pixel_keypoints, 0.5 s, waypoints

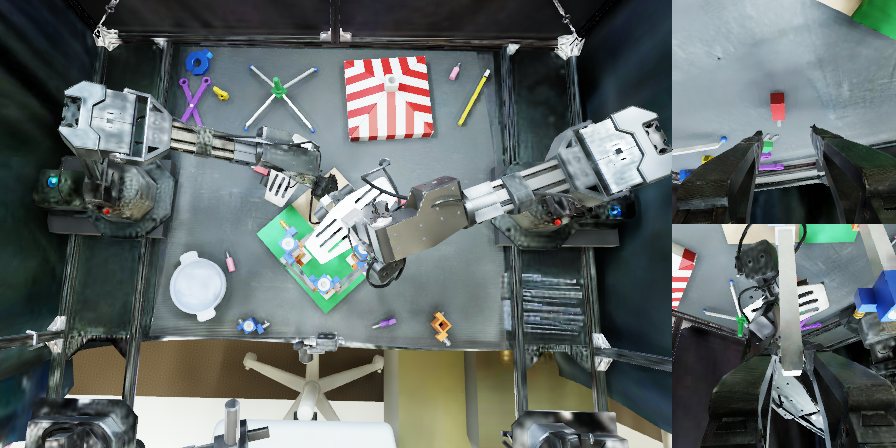R -14 -34 669, -32 -22 92, -76 64 -11, 16. L -151 -120 910, -44 -3 90, -39 90 -17, 37. Camera 935, 0 -18 -98

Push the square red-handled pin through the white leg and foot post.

R517492500497464499488475502 L455412500430437498443401499
